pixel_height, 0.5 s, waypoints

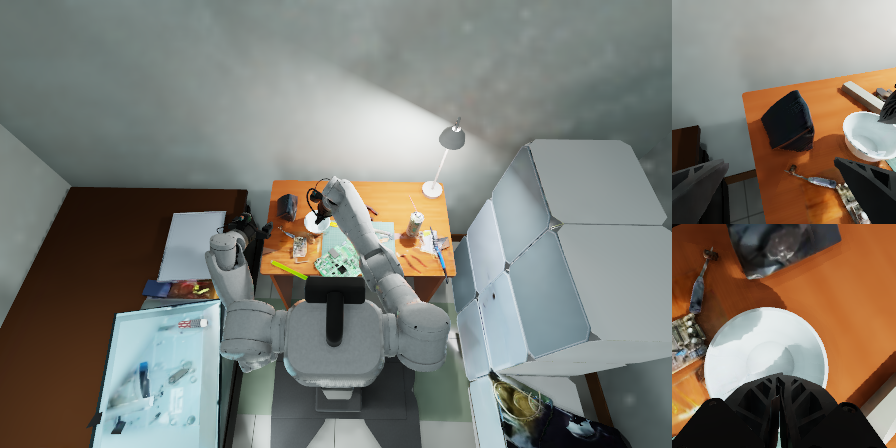R -80 1221 731, -31 93 19, 50 -1 86, 0. L -304 1121 656, 25 58 78, 95 -1 -30, 79. Camera 1301, -2 87 50, 100 2 0

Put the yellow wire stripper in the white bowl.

R333216079501480504530
